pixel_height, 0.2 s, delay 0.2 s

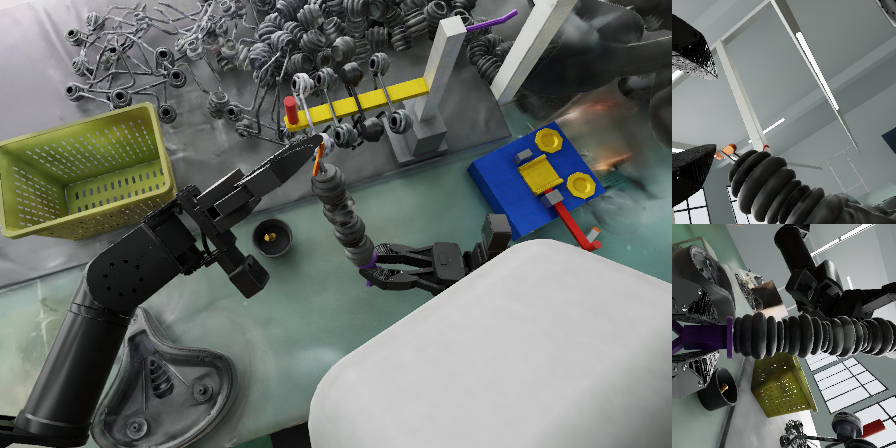R 52 764 156, -100 -3 5, 3 41 91, 23. L -27 505 256, 83 -42 38, 11 78 62, 65. Camera 894, 0 96 29, 100 0 0

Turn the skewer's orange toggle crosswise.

R366265130500500500477 L319145382500500500501
